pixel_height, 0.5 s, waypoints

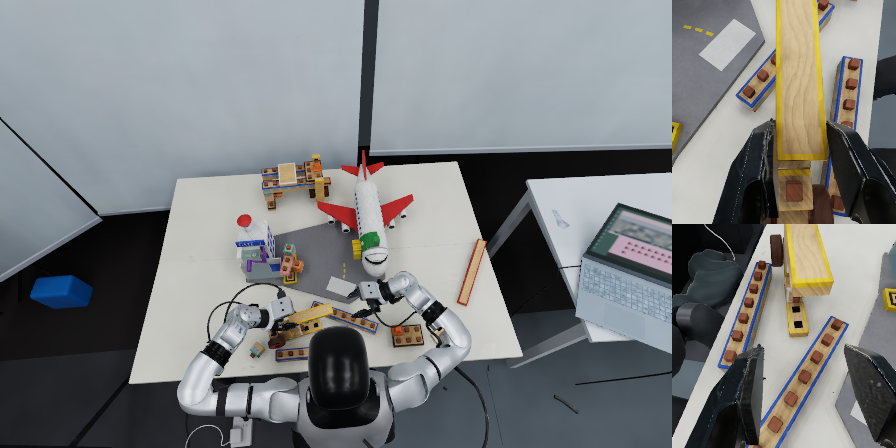R 24 1002 331, -84 50 -21, -24 0 97, 50. L -142 993 294, 67 71 20, 29 -1 -96, 31. Camera 1153, -2 85 52, 100 2 0

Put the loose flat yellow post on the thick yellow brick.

R352306152500500500501 L293319155502499499487
